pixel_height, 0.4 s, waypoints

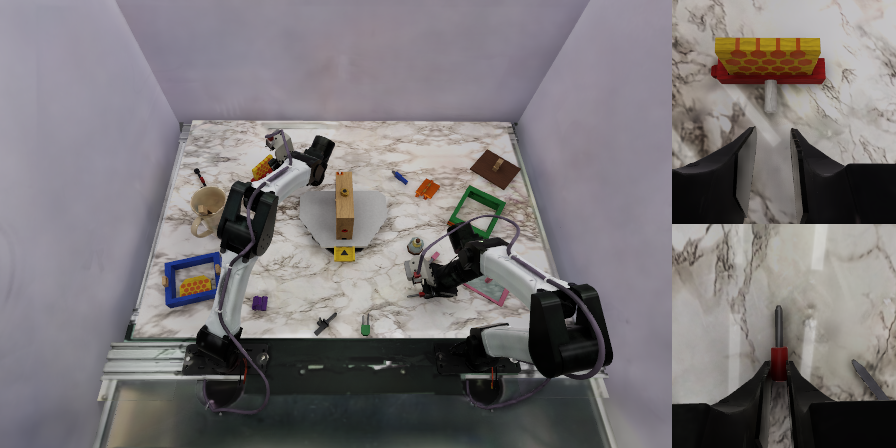R 242 932 325, -60 80 -8, -13 0 99, 12. L -161 900 682, -67 49 55, 62 -3 78, 27. Camera 951, 1 87 50, 100 -1 0

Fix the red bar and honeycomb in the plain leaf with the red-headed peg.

R426293020500500500488 L277177034498499501501
